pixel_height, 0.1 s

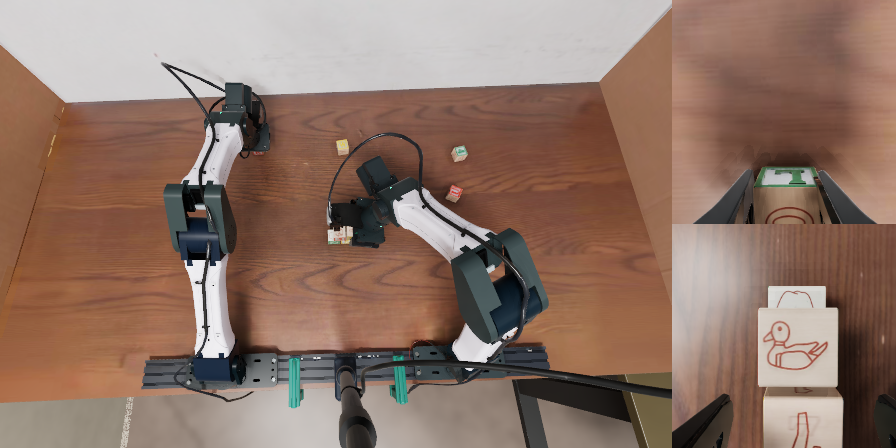R 37 811 265, -42 91 -1, -3 0 100, 65. L -224 834 533, 0 91 42, 100 -1 1, 29. Camera 864, -1 94 33, 100 1 0

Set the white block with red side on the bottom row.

R352229057500500500501 L258140035500500500492
